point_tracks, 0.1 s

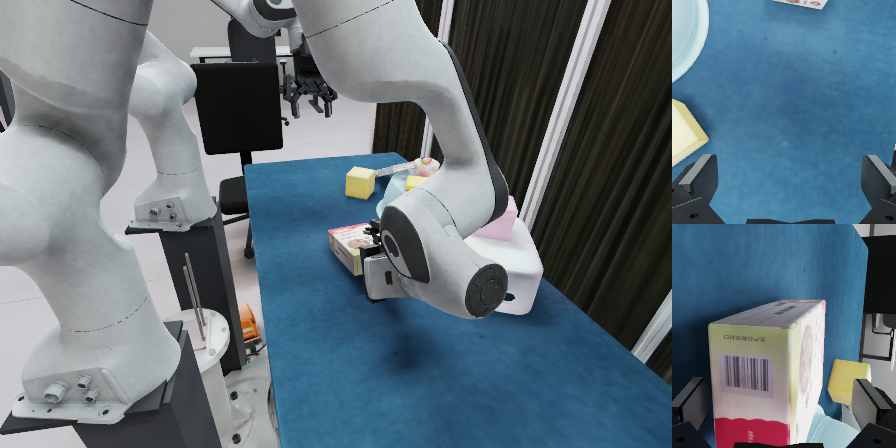R 73 60 734, -33 -6 94, -14 -98 -11, 85. L -62 -286 942, 8 98 20, -86 17 -48, 85. Camera 501, 1 -85 -52
0: (400.7, 262.9, 0.621)
1: (374.7, 278.0, 0.740)
2: (368.2, 228.4, 0.728)
10: (308.5, 67.0, 0.918)
11: (294.4, 115.8, 0.917)
12: (330.0, 115.1, 0.967)

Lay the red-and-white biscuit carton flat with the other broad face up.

0: (416.6, 272.0, 0.590)
1: (386.7, 287.4, 0.708)
2: (378.8, 235.6, 0.697)
10: (308.5, 67.0, 0.918)
11: (294.5, 115.8, 0.917)
12: (330.0, 115.0, 0.967)
